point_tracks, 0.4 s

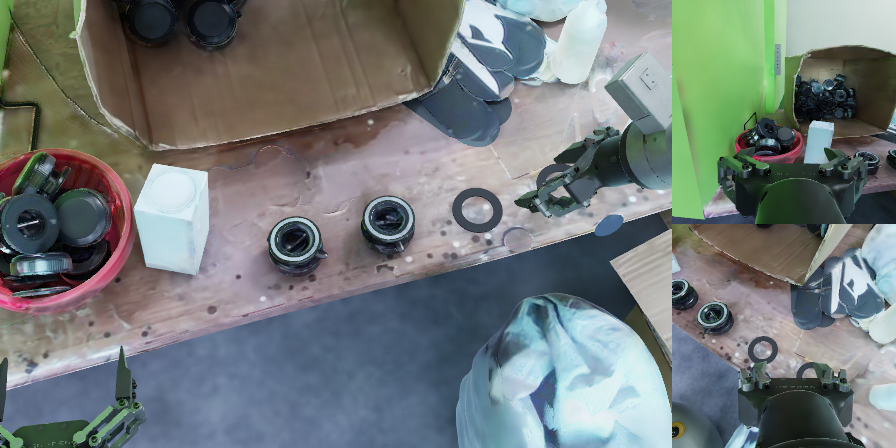R 229 -48 1038, -38 11 92, 67 -66 35, 73. L -247 116 839, -10 -75 66, 99 -10 4, 103. Camera 953, 0 -45 -89
0: (608.6, 163.7, 0.928)
1: (514.6, 208.0, 1.022)
2: (563.2, 155.4, 1.055)
10: (51.5, 473.8, 0.760)
11: (132.4, 344.4, 0.841)
12: (-3.6, 359.1, 0.836)

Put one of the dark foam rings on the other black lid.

0: (624.1, 151.0, 0.939)
1: (536.0, 201.6, 1.036)
2: (583.4, 150.3, 1.067)
